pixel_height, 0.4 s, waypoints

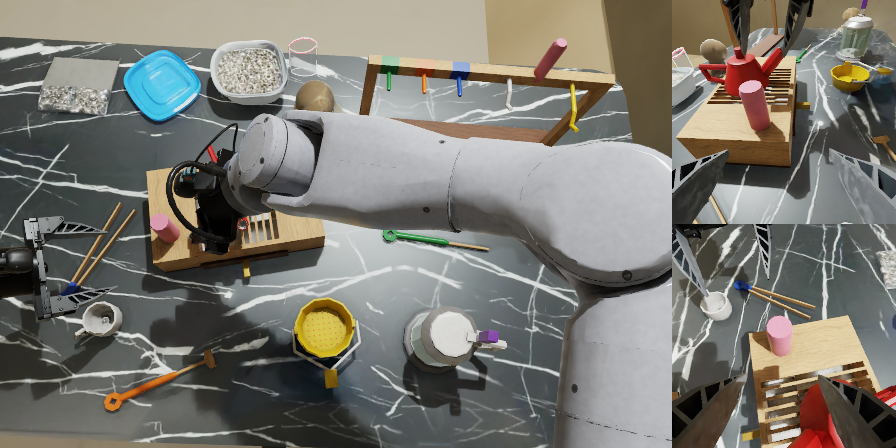R -174 695 230, -59 81 3, 5 0 100, 57. L -312 733 170, 81 52 28, 29 7 -96, 82. Camera 854, 4 95 30, 100 -4 0

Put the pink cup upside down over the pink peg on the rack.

R181217149500493498499 L084286095495508507501
